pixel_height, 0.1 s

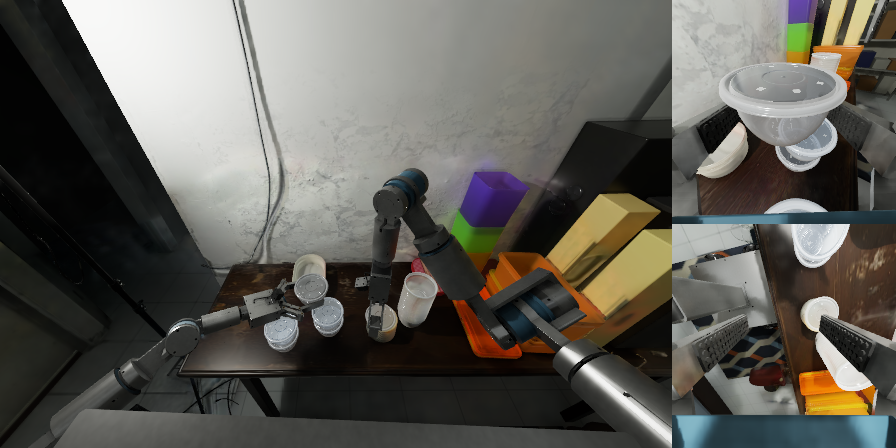R 87 562 330, 0 100 1, 21 -1 98, 89. L -78 613 455, 83 26 50, 51 1 -86, 85. Base. Camera 813, -2 60 80, 100 2 0

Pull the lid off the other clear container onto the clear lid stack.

R374318251500500500503 L329300198500506500489 B500500500
